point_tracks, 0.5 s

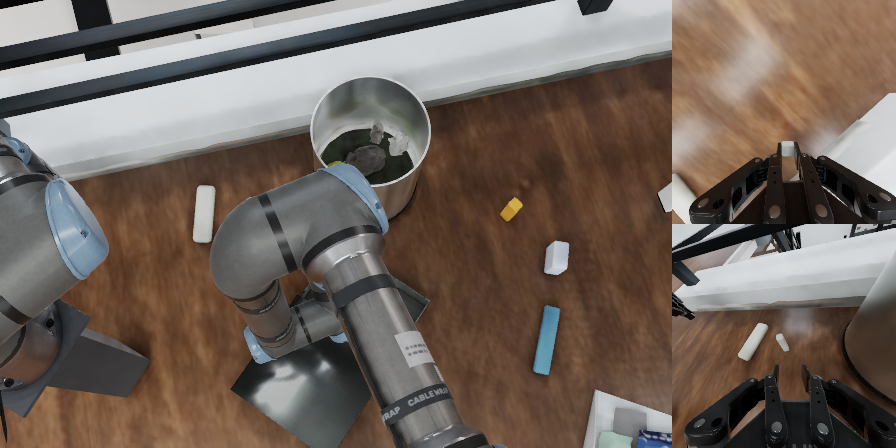R -129 4 1542, -40 -25 88, 90 -30 32, 39. L -591 -38 1592, 0 27 96, -85 -50 14, 21. Camera 1597, 0 -27 -96
0: (295.2, 241.0, 1.436)
1: (263.1, 229.9, 1.533)
2: (288.5, 221.6, 1.552)
10: (48.1, 189.9, 1.476)
11: (61.8, 202.4, 1.595)
12: (76.7, 211.7, 1.589)

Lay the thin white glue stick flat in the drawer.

0: (286.6, 232.5, 1.434)
1: (249.1, 217.0, 1.518)
2: (270.8, 199.4, 1.528)
10: (47.9, 189.8, 1.476)
11: (65.5, 204.7, 1.593)
12: (72.7, 209.2, 1.590)
